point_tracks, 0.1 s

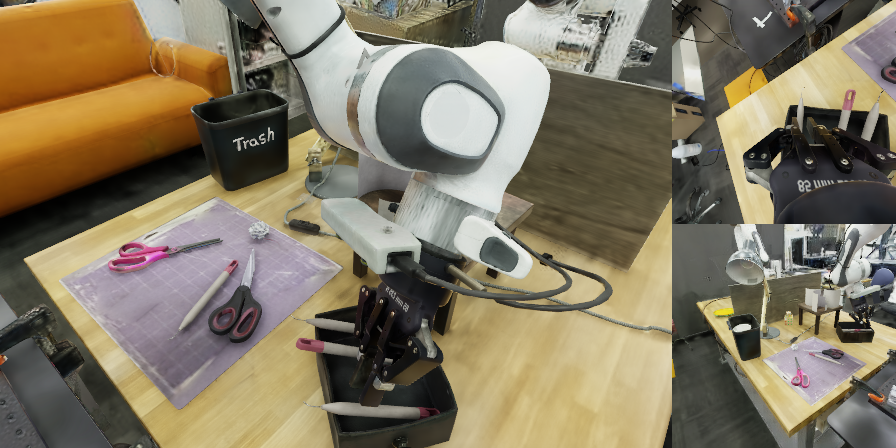R 33 170 427, -37 91 19, -33 -32 89, 22. Camera 486, -1 -79 -61
0: (413.2, 284.4, 0.405)
1: (375.0, 398.4, 0.409)
2: (359.4, 372.1, 0.446)

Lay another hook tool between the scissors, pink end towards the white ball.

0: (406.4, 298.3, 0.409)
1: (370.5, 410.6, 0.415)
2: (355.6, 383.1, 0.452)
